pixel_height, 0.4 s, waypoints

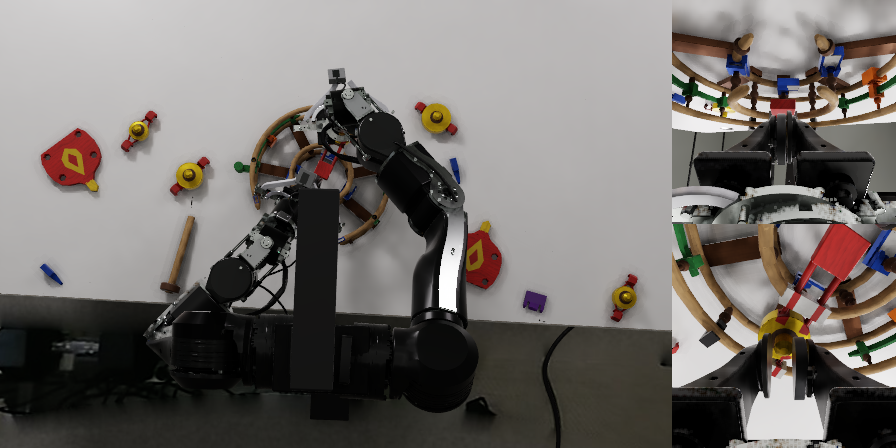R 11 1471 395, 0 99 16, -100 1 -5, 16. L -37 1470 299, 34 63 70, -90 1 43, 0. Camera 1560, 0 99 15, 100 0 0

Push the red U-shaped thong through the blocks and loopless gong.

R342130090500500500497 L316184082499500500500
